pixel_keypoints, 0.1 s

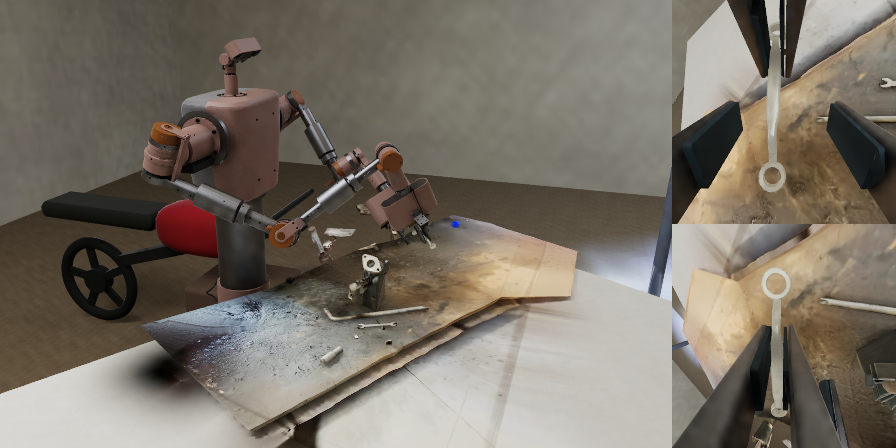R 252 38 1742, 43 79 45, -84 53 -13, 8. L 232 30 1785, 55 81 -22, -84 53 -14, 59. Camera 865, 0 -94 -34

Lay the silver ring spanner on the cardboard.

R572470500591517500585523500 L557465500573521501586509499
